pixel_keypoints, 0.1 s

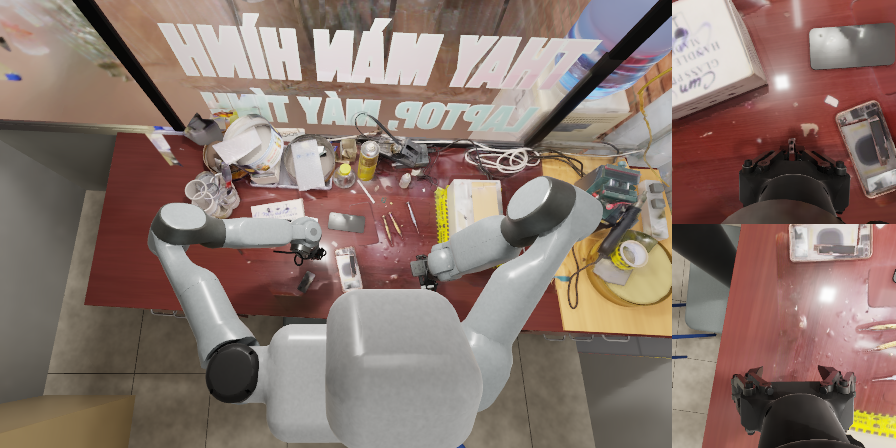R 287 184 1265, 0 30 96, -17 -94 29, 89. L -86 120 1337, 0 29 96, 98 18 -6, 9. Camera 1342, 0 -29 -96

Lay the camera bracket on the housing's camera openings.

R593572500588606499580556501 L474538499478552499474547500
